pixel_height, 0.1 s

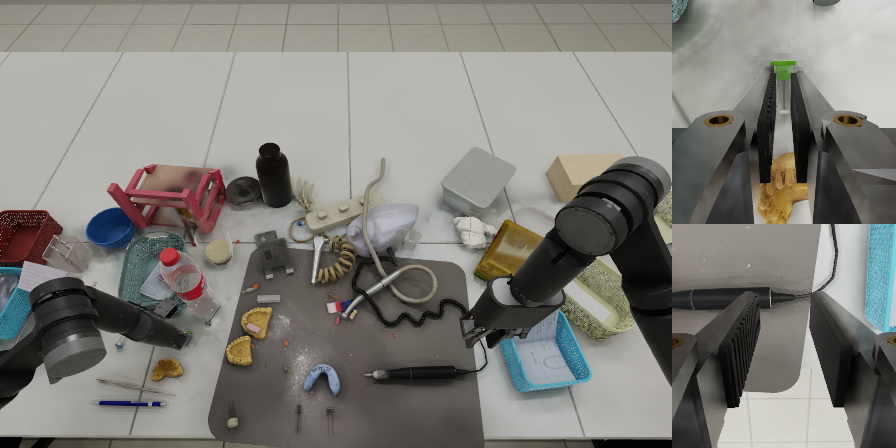R 239 627 197, 1 100 0, 100 -1 0, 27. L -311 753 239, 7 98 16, 90 0 -43, 8. Camera 771, 0 82 57, 100 0 0

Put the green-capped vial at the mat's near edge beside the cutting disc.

R481340144500500500503 L178337038500500499495
